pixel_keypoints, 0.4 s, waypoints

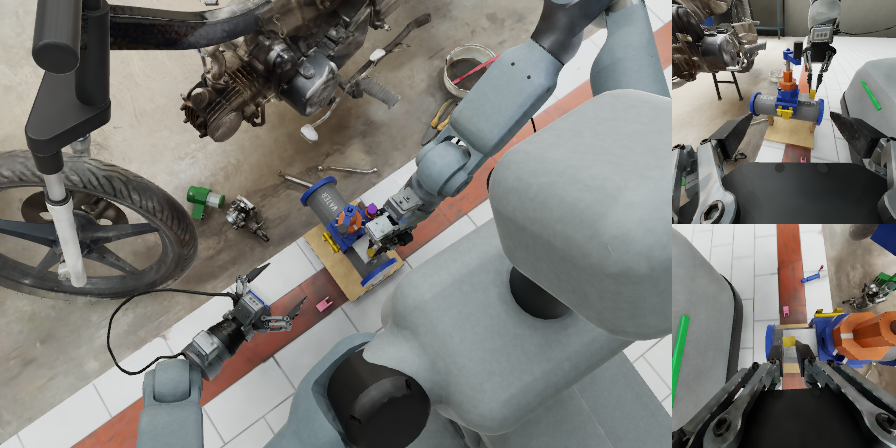R 81 59 1172, -37 53 76, -59 -77 25, 18. L -97 113 1082, 64 -58 51, 74 64 -19, 100. Camera 1376, 0 -25 -97

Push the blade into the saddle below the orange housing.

R557485504534533507529523503 L410643500475615500430553501
